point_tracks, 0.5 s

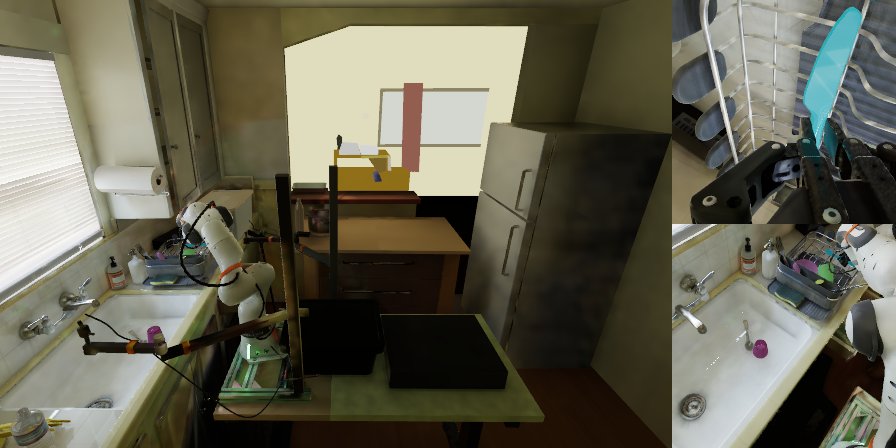R -848 123 2065, -48 62 62, 10 74 -67, 12. Camera 1177, 0 -93 -37
0: (201.9, 232.2, 1.991)
1: (197.8, 242.1, 2.076)
2: (196.9, 246.2, 2.054)

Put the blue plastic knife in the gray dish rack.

0: (201.5, 234.9, 2.042)
1: (199.1, 246.4, 2.123)
2: (198.0, 248.7, 2.108)
